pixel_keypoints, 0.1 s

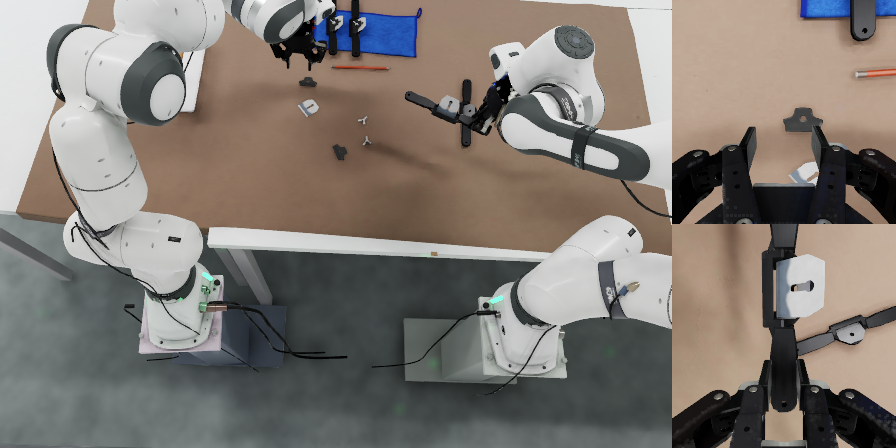R 321 -235 1138, -20 18 96, 44 -86 26, 24. L -96 -417 1296, -5 29 96, 99 11 2, 53. Camera 1114, 1 -37 -93

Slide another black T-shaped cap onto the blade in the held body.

R666315500637353503640342497 L469224534486273527457270530
